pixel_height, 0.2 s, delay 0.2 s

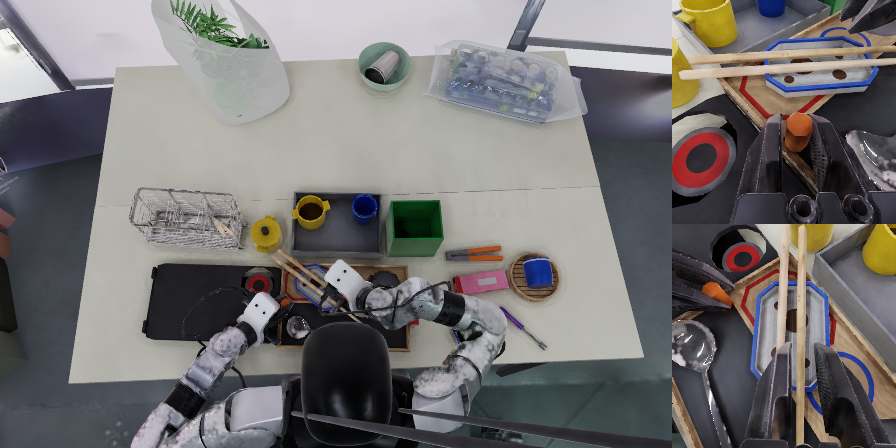R -3 1015 266, -56 71 42, 59 0 81, 14. L -99 1041 240, 59 50 64, 73 0 -68, 16. Camera 1103, 0 93 37, 100 0 0

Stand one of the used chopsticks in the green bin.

R328286070500500499499 L286303062500500500494
